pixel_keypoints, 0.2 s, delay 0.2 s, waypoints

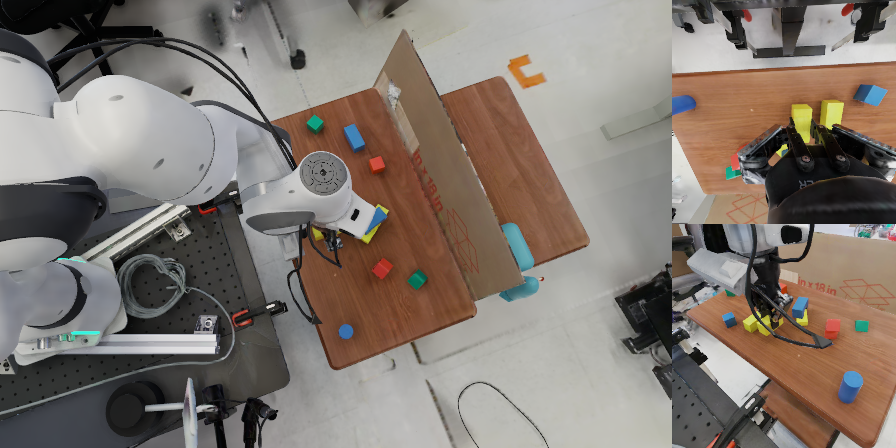R -21 10 1013, -1 25 97, -31 -92 24, 28. Camera 1029, 0 -25 -97

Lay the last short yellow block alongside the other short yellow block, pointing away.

R488489522491516522488504516
